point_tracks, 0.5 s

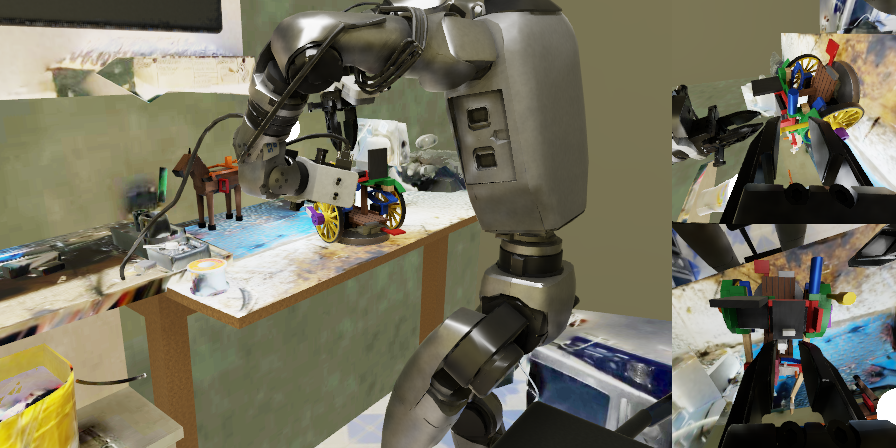R 15 -134 937, 14 98 17, -84 21 -51, 20. L -1 -62 847, 55 1 84, -20 97 12, 26. Camera 302, 0 -96 -29
0: (335.2, 73.8, 0.916)
1: (354.7, 143.9, 0.947)
2: (335.1, 147.1, 0.926)
10: (287.5, 177.5, 0.746)
11: (332.5, 198.2, 0.850)
12: (338.5, 169.1, 0.844)

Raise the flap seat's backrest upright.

0: (333.0, 71.6, 0.914)
1: (351.7, 142.0, 0.947)
2: (331.9, 145.1, 0.926)
10: (287.7, 178.1, 0.746)
11: (332.7, 198.9, 0.849)
12: (338.7, 169.6, 0.844)
